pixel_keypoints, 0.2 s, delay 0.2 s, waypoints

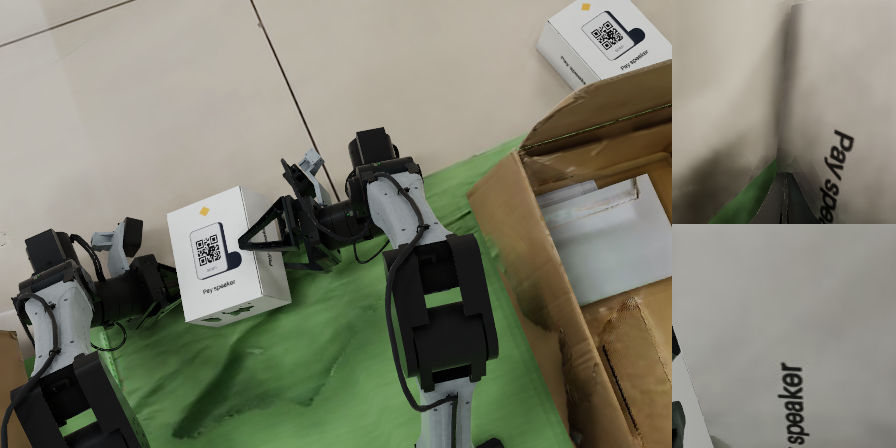R -94 34 1218, -93 30 19, 28 28 92, 97. L -195 77 1280, 79 -18 59, 46 -47 -76, 0. Camera 1262, 0 -30 -95

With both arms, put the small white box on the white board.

R501502503401534523435555506 L261616483349576479339593489
